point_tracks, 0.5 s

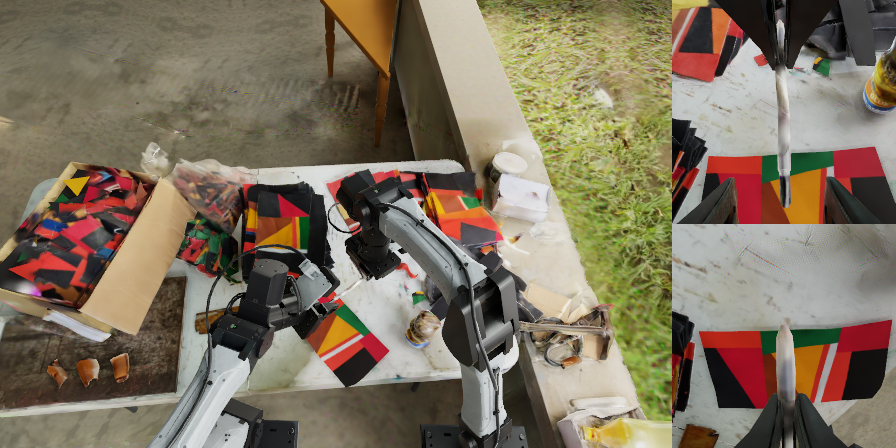R 67 105 913, -6 61 79, 60 66 -46, 8. L -20 149 862, 64 -7 77, 61 66 -44, 43. Camera 970, 0 -56 -83
0: (374.8, 241.1, 0.817)
1: (363.4, 269.2, 0.919)
2: (372.0, 278.7, 0.906)
10: (281.7, 312.4, 0.770)
11: (335.4, 310.6, 0.848)
12: (316.6, 287.4, 0.876)

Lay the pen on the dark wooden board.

0: (374.9, 241.1, 0.817)
1: (364.4, 270.2, 0.918)
2: (371.0, 277.6, 0.907)
10: (296.3, 306.6, 0.791)
11: (347.3, 305.4, 0.870)
12: (328.8, 283.3, 0.898)
